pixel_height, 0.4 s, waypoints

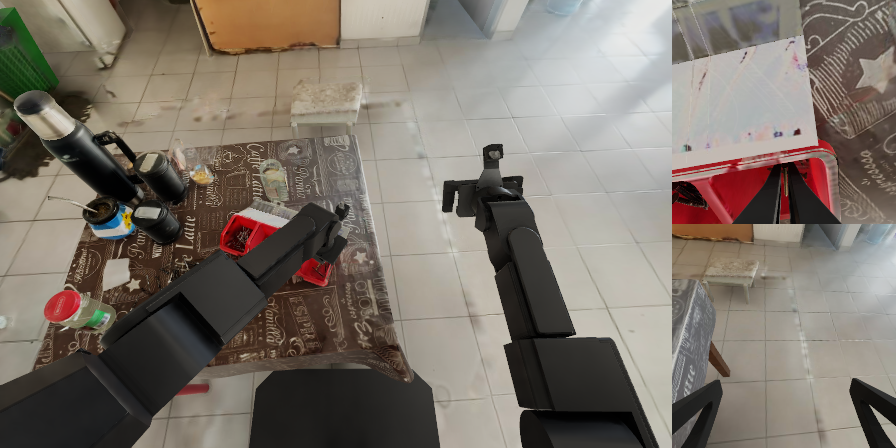R 291 516 394, 8 55 83, 99 -13 -1, 99. L -34 665 290, 1 100 0, 85 0 -53, 5. Base. Camera 704, 0 87 50, 100 0 0

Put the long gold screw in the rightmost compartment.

R472185188 L322258037499500501495
